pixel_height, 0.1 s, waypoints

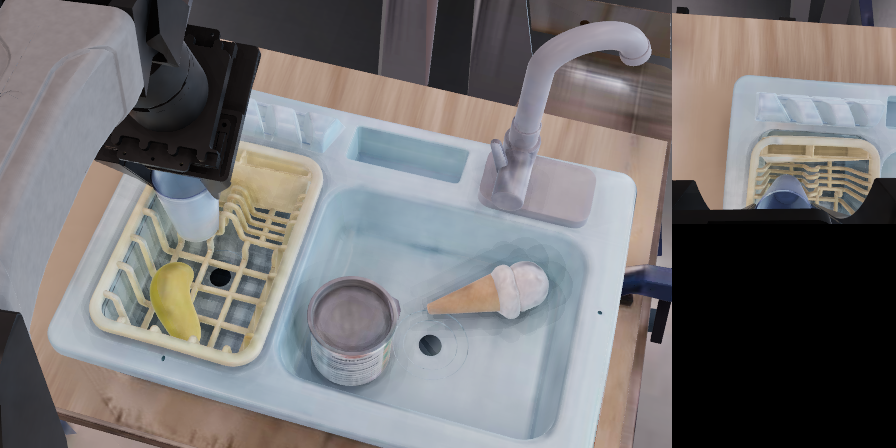R -116 631 426, 8 92 37, 98 0 -22, 47. Camera 748, 0 85 52, 100 0 0

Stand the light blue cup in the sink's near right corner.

R173147174502500499493
